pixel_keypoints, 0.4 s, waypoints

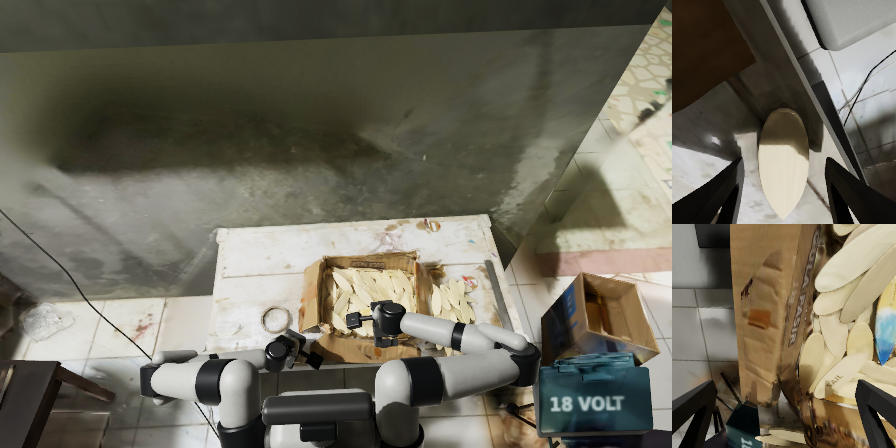R 140 324 1216, 1 59 80, -5 -80 59, 89. L -150 425 1311, -8 52 85, -44 75 -50, 51. Camera 1332, -2 -57 -82

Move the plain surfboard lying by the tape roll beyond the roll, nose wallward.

R548636499 L454681501450708503459683499
